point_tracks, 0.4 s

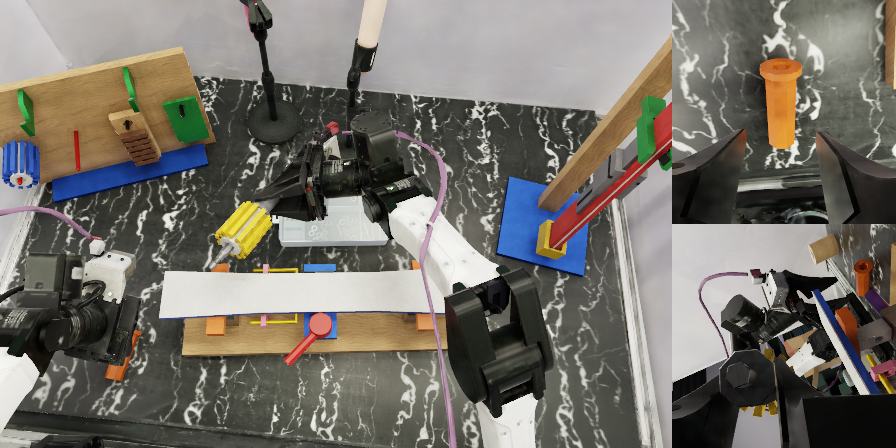R -106 -37 773, -98 7 16, 16 71 68, 22. L -355 187 808, 5 13 99, 97 22 -8, 52. Camera 893, 1 -41 -91
0: (344.3, 193.8, 0.753)
1: (262.3, 189.2, 0.758)
2: (269.4, 210.0, 0.787)
10: (67.9, 351.5, 0.689)
11: (132.7, 347.8, 0.805)
12: (90.0, 336.8, 0.811)

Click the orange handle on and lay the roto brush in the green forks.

0: (344.3, 193.8, 0.753)
1: (264.2, 194.8, 0.766)
2: (267.6, 204.7, 0.779)
10: (75.0, 350.7, 0.706)
11: (137.4, 346.7, 0.823)
12: (95.4, 336.2, 0.828)
